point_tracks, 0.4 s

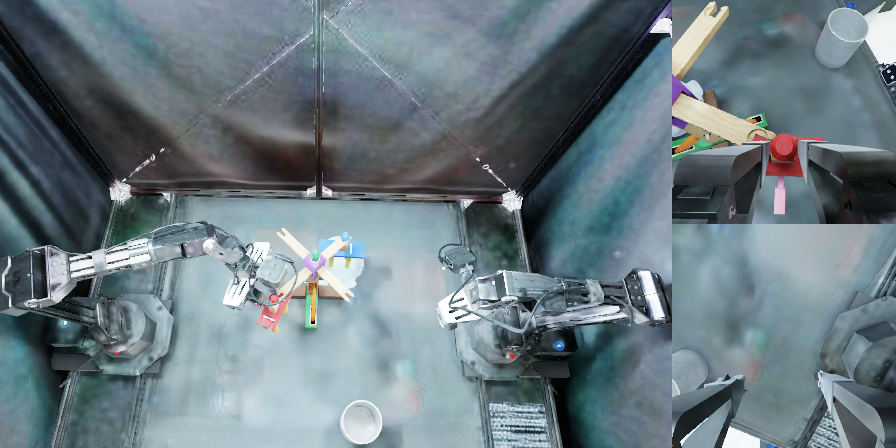R 261 202 998, -17 42 89, 92 -25 30, 51. L -141 161 1008, 48 62 62, -35 78 -51, 20. Camera 1228, 3 -43 -90
0: (480.9, 301.9, 0.891)
1: (441.9, 322.0, 0.987)
2: (469.6, 311.9, 1.009)
10: (238.7, 266.6, 0.933)
11: (268.1, 305.3, 0.998)
12: (275.8, 289.5, 1.018)

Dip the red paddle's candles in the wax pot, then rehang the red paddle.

0: (480.9, 301.9, 0.891)
1: (441.7, 322.0, 0.987)
2: (469.9, 311.9, 1.009)
10: (243.4, 262.1, 0.939)
11: (274.3, 296.8, 1.008)
12: (278.1, 289.0, 1.019)
